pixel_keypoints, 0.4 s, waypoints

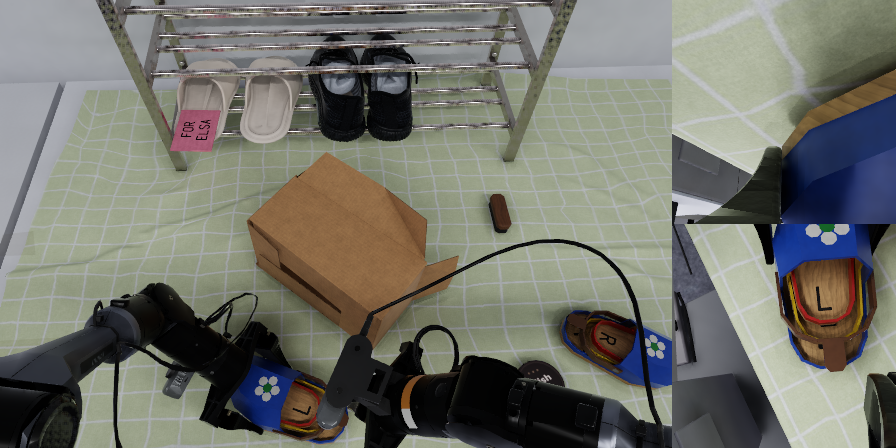R 27 217 615, -43 32 84, 40 -77 49, 1. L -97 244 729, 56 62 54, 38 -78 50, 86. Camera 777, 0 -54 -84

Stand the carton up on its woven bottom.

R559668492506692500513675496 L327697458403712459389782483
